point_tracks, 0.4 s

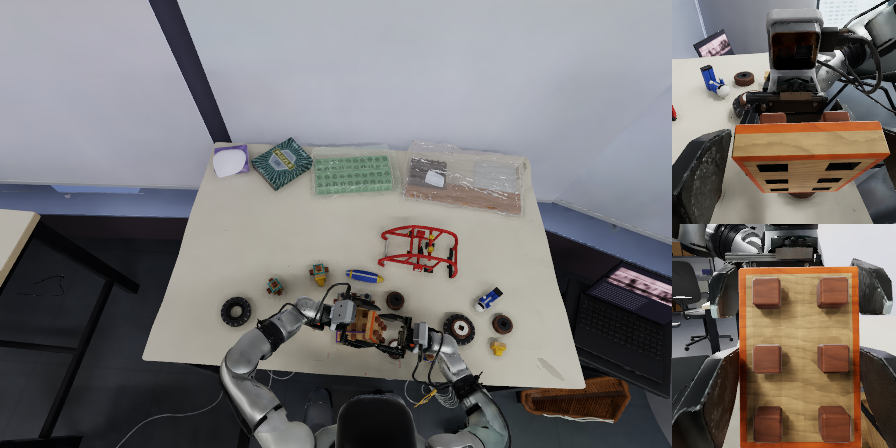R 103 261 859, -96 -27 -8, 20 -85 49, 63. L 91 245 836, 96 26 6, -20 86 -48, 80. Camera 1021, 0 -48 -88
0: (423.7, 342.3, 0.868)
1: (375.3, 347.7, 0.839)
2: (380.1, 313.9, 0.879)
10: (325.7, 314.2, 0.829)
11: (370.9, 347.9, 0.812)
12: (377.2, 306.2, 0.859)

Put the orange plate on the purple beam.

0: (423.7, 342.3, 0.868)
1: (375.7, 344.8, 0.842)
2: (379.7, 316.5, 0.876)
10: (315.8, 310.8, 0.808)
11: (362.5, 344.5, 0.794)
12: (368.6, 301.7, 0.842)
